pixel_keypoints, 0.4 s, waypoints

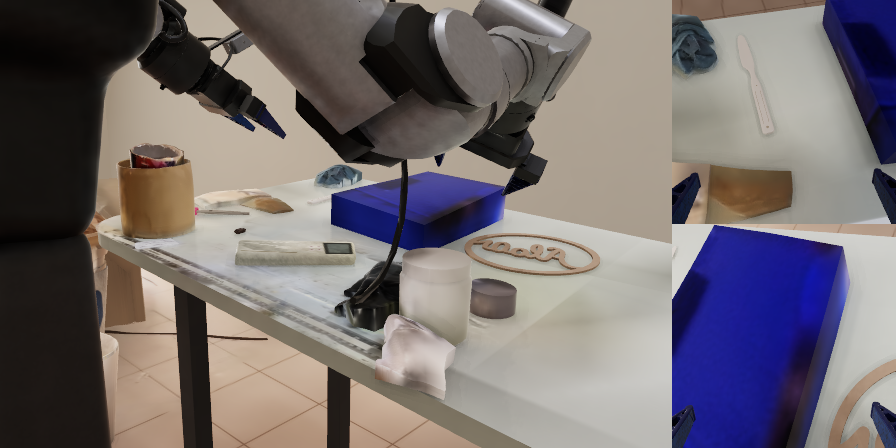R 203 -73 943, -1 40 92, 88 44 -18, 102. L -119 -159 1068, 67 42 61, 57 23 -79, 103. Camera 283, 1 -96 -27

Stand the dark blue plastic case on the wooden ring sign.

R644357518589394517666446517
